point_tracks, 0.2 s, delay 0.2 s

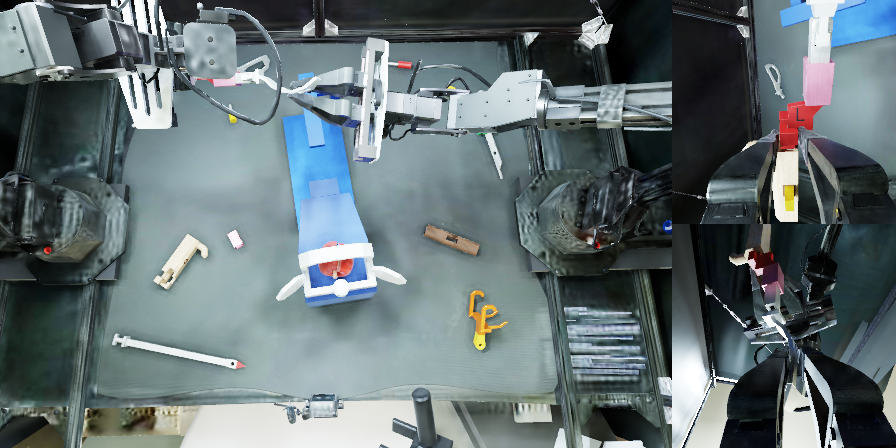R -47 -164 530, -98 -8 -16, -7 100 -5, 4. L -185 -205 544, 23 -27 93, 3 96 27, 14. Camera 812, 1 -25 -97
0: (391.7, 103.5, 0.549)
1: (298.7, 82.0, 0.530)
2: (297.2, 100.9, 0.529)
10: (124.0, 52.6, 0.431)
11: (191.3, 76.5, 0.548)
12: (188.1, 48.3, 0.539)

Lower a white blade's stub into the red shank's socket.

0: (392.3, 102.2, 0.551)
1: (299.7, 82.4, 0.534)
2: (298.5, 98.2, 0.532)
10: (124.2, 53.1, 0.432)
11: (190.8, 71.3, 0.547)
12: (188.9, 54.5, 0.541)
